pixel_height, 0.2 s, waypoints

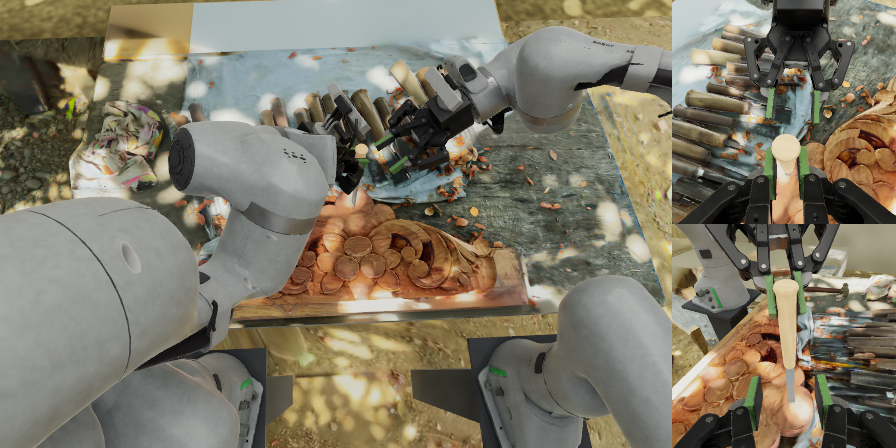R 97 669 380, -83 34 -44, -46 3 89, 50. L 36 622 349, 60 69 40, 56 -2 -83, 21. Camera 862, 0 94 34, 100 0 0

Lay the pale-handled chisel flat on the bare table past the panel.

R387155199500498505499 L358158248503502499479
